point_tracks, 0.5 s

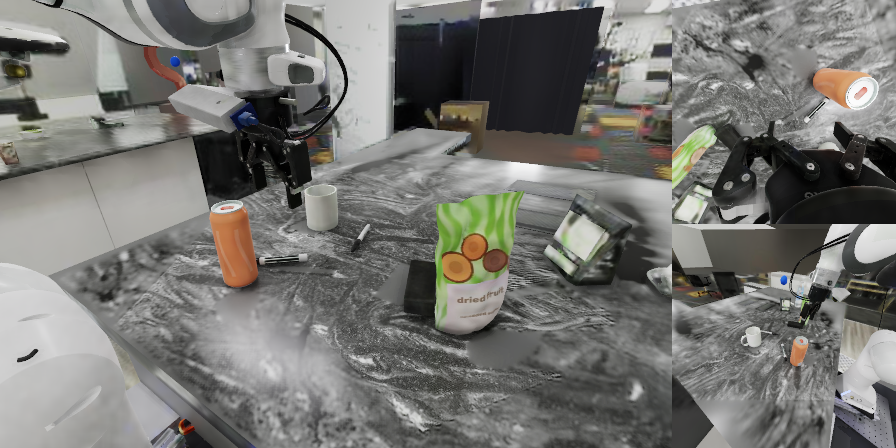R -94 -43 545, 3 84 55, -70 -37 61, 87. Camera 383, -5 -90 -44
0: (266.8, 122.0, 0.480)
1: (298.9, 208.3, 0.513)
2: (258.8, 186.8, 0.578)

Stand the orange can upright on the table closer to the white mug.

0: (210.4, 114.4, 0.532)
1: (243.1, 193.4, 0.551)
2: (209.0, 181.5, 0.617)
